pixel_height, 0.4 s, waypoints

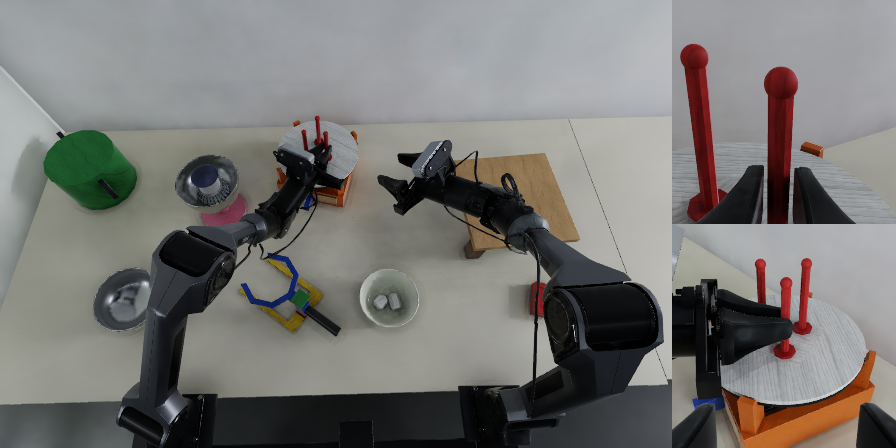R 111 643 437, -73 34 59, 63 0 77, 60. L -33 718 545, 47 8 88, 88 0 -47, 12. Camera 857, -1 90 44, 100 1 0

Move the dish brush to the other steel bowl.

R394170215500500500499 L307160169492496502525
